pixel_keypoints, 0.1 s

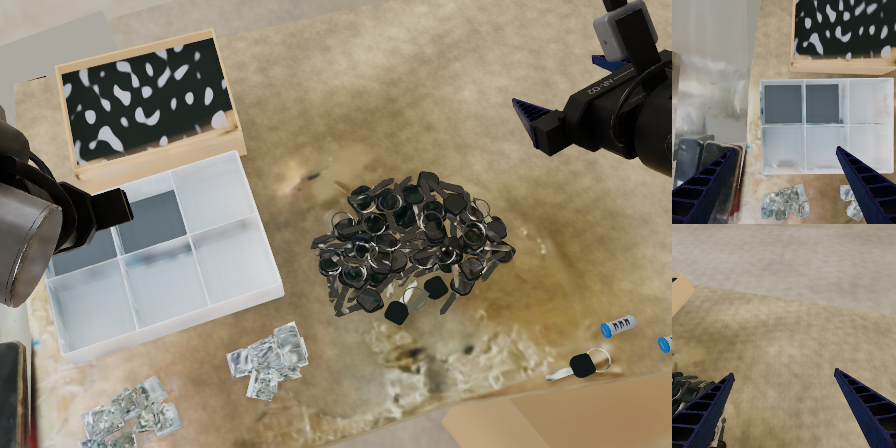R 234 -150 849, -43 -42 80, 86 -47 21, 103. L -265 11 750, -12 0 99, 94 -31 12, 102. Camera 854, 0 -38 -93

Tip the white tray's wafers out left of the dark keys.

L167545471272504476139566474
